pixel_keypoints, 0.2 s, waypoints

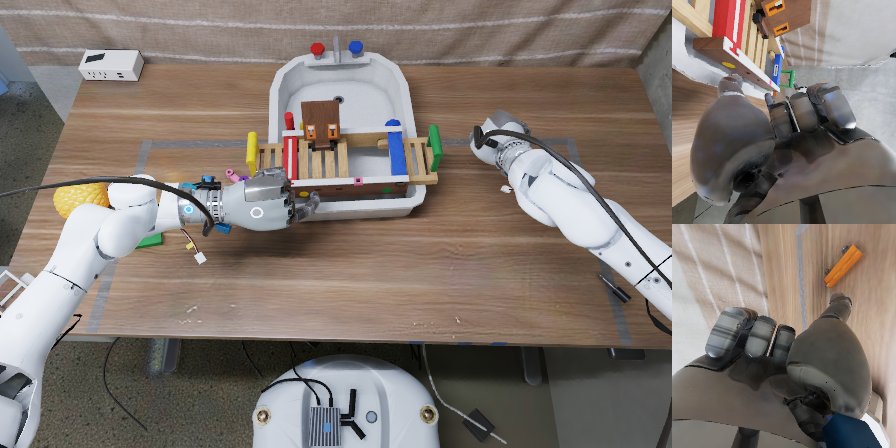R 339 -143 876, 64 -6 76, 44 84 -31, 84, tips -62 -116 234, -58 -215 234, -20 -142 134, 1 -143 131, 21 -149 123. L -70 -55 816, 39 -48 79, 88 -6 -47, 44, tips -69 139 220, -68 194 221, -32 149 122, -11 150 120, 9 156 112. Camera 845, -1 -46 -89

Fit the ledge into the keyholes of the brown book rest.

R644414530654383524685444519m500500500 L431502500479454498448458502t500500500i500499500r500500500
